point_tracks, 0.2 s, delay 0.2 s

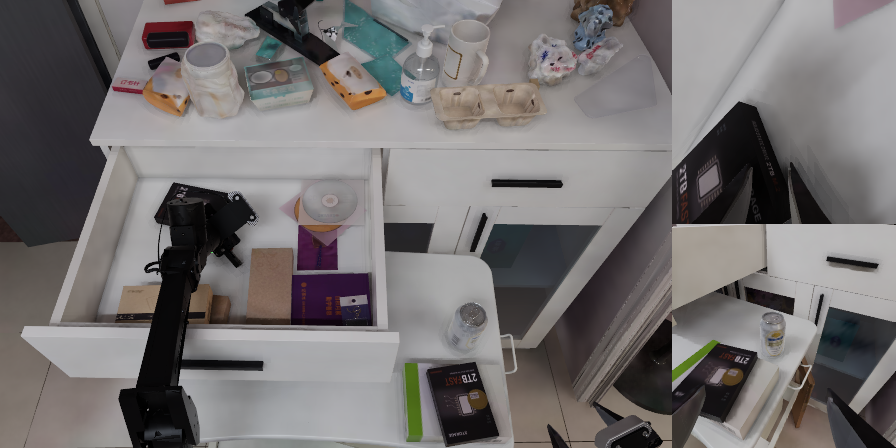R 383 313 843, -37 -57 73, 92 -31 22, 88. L -233 -4 1096, 13 -29 95, 61 78 15, 27. Camera 1076, 0 -59 -81
0: (635.1, 491.3, 0.755)
1: (547.9, 434.1, 0.831)
2: (603.3, 407.3, 0.855)
10: (201.7, 240.2, 0.982)
11: (230.6, 230.8, 1.099)
12: (216.0, 213.0, 1.092)

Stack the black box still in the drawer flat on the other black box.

0: (635.1, 491.4, 0.755)
1: (547.9, 434.1, 0.831)
2: (603.4, 407.3, 0.855)
10: (193.3, 262.0, 0.970)
11: (216.6, 263.5, 1.090)
12: (201.3, 247.2, 1.089)
